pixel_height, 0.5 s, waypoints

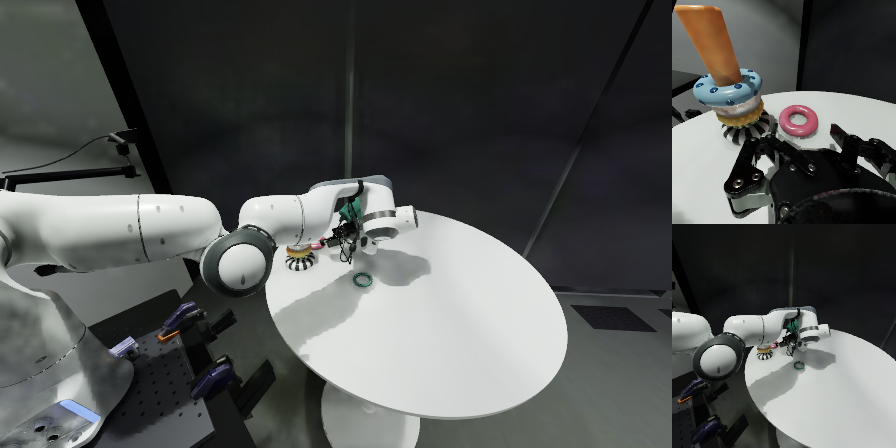R -44 465 737, -80 44 41, 46 1 89, 88. Camera 513, -1 49 87, 100 2 0

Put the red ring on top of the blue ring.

R326237046502501501499
